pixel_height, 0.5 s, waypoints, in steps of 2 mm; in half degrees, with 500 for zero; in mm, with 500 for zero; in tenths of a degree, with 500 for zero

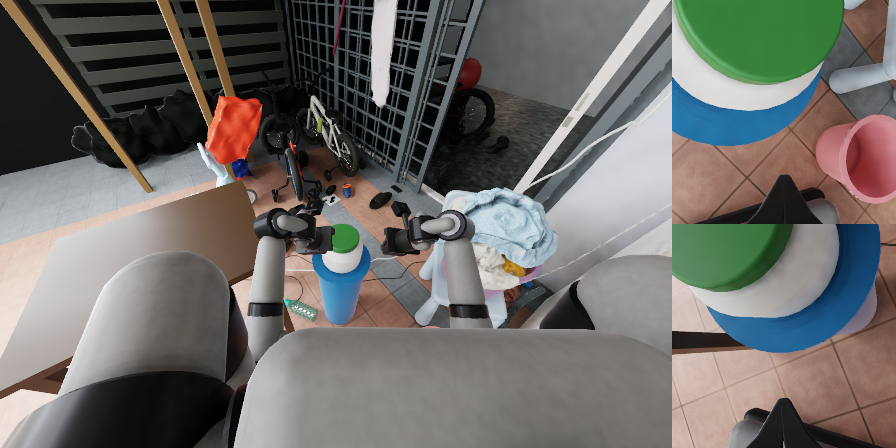R 141 527 407, -40 82 40, 92 36 18, 0. L -21 525 409, 41 82 40, 91 -36 -18, 0. Base. Camera 1246, 0 73 69, 100 0 0

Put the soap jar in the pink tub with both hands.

R383247360500500500500 L328246361 B524503505
